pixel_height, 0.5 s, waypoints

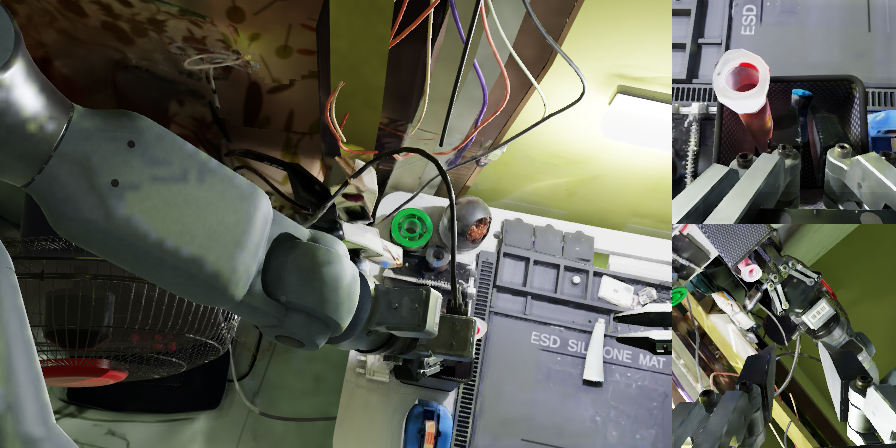R 288 752 159, -96 27 6, -21 -59 -78, 30. L 141 895 156, 57 82 -5, -16 5 -99, 7. Camera 974, 0 94 34, 100 0 0

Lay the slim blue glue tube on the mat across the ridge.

R627329222501502498499 L456335181491495495496
